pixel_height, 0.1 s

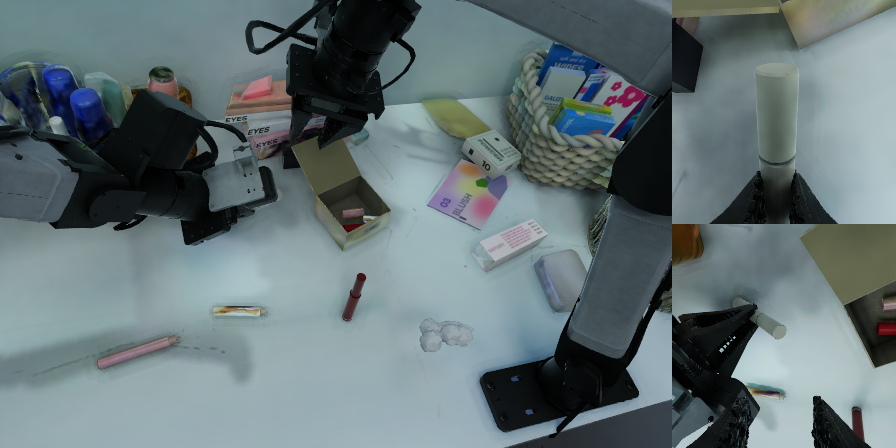R 20 391 400, -26 97 1, 96 26 6, 33. L -56 531 391, 58 70 42, 28 31 -91, 14. Camera 574, 11 81 57, 99 -13 0

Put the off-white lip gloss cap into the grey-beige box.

R305141173498513491501 L256190080508491470486
